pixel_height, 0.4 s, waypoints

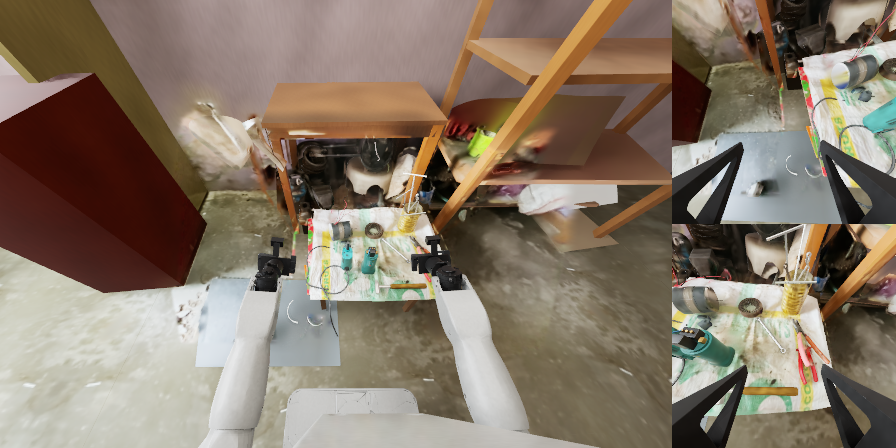R 347 727 432, 5 62 79, 99 -13 3, 89. L -222 740 429, -7 64 77, 99 14 -3, 89. Base. Camera 973, 0 78 63, 100 0 0

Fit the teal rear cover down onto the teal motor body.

R424256242 L280258231500500500499 B500500500
